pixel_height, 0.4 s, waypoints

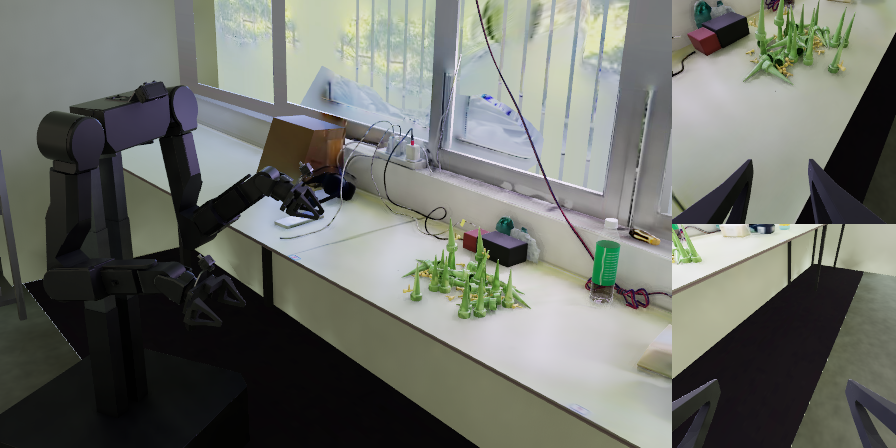R -246 782 1547, 86 34 -39, -42 2 -91, 99. L -51 677 1937, 83 51 -25, -28 -1 -96, 43. Base. Camera 829, 0 34 94, 100 0 0

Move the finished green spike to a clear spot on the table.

R229312047 L317213152500500500501 B520496492
